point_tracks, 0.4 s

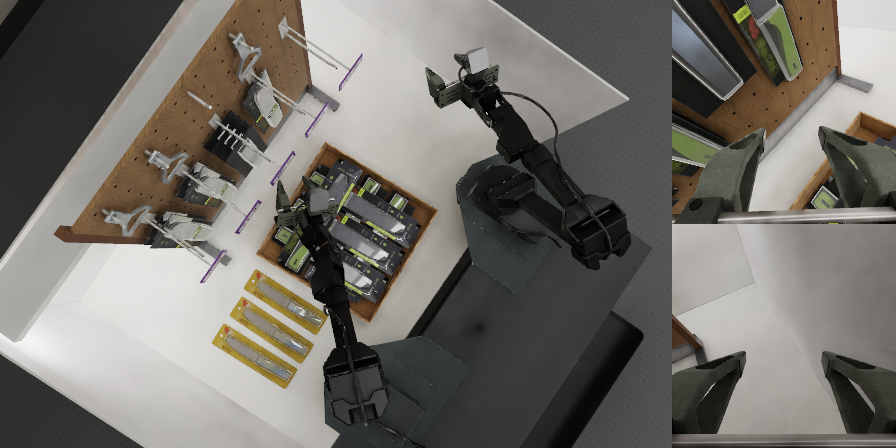R 247 -362 1184, -41 -69 60, 89 -44 12, 69. L -101 -94 1220, -38 -78 50, 91 -21 36, 54. Camera 1436, 0 -5 -100
0: (474.0, 94.2, 1.113)
1: (427.1, 73.7, 1.179)
2: (460.7, 58.1, 1.189)
10: (311.1, 223.8, 1.161)
11: (307.6, 181.2, 1.234)
12: (278.2, 186.9, 1.207)

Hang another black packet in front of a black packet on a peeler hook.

0: (474.0, 94.2, 1.113)
1: (427.0, 73.8, 1.179)
2: (460.6, 58.2, 1.189)
10: (309.4, 219.9, 1.165)
11: (318.4, 187.0, 1.259)
12: (288.3, 184.7, 1.240)
